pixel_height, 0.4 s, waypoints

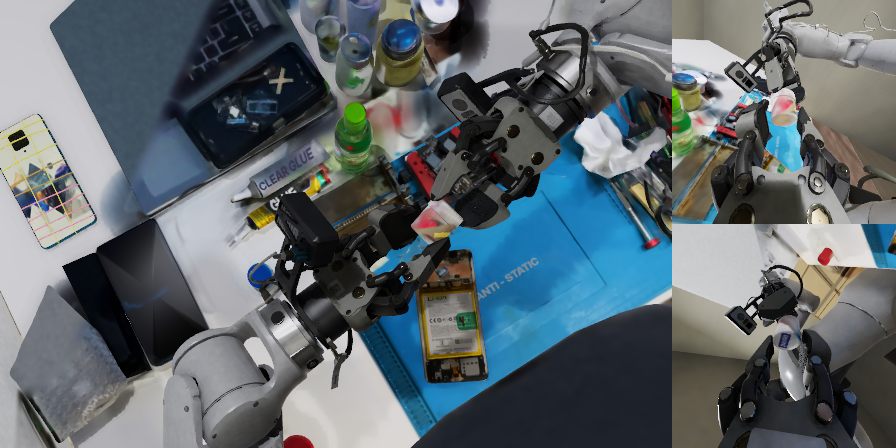R 112 734 184, -70 26 -67, 68 55 -49, 36. L 88 744 158, 79 -8 61, 50 -48 -72, 35. Camera 953, 0 98 22, 100 0 0

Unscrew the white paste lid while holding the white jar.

R456203220499500500464 L426233209500500500465
